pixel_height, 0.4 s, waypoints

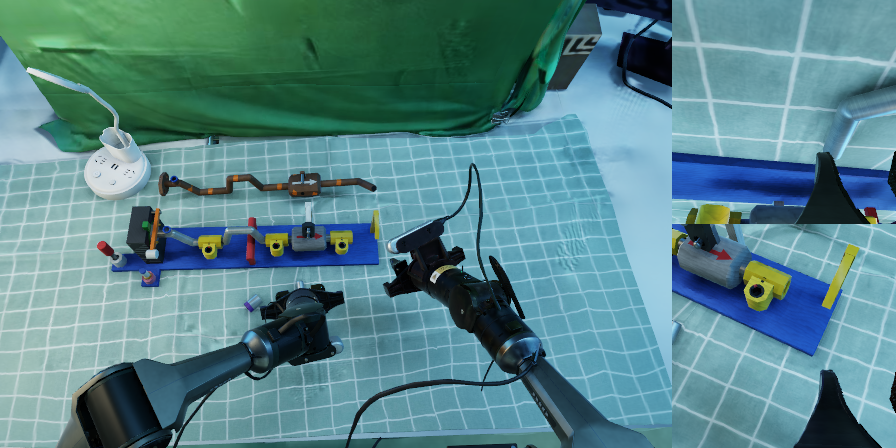R 135 772 301, -30 77 57, 89 0 46, 35. L -53 854 256, -11 87 47, -98 0 -21, 36. Camera 902, 1 90 43, 100 -2 0

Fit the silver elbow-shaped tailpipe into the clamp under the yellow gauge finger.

R405260130500500500501 L301293018501503501501
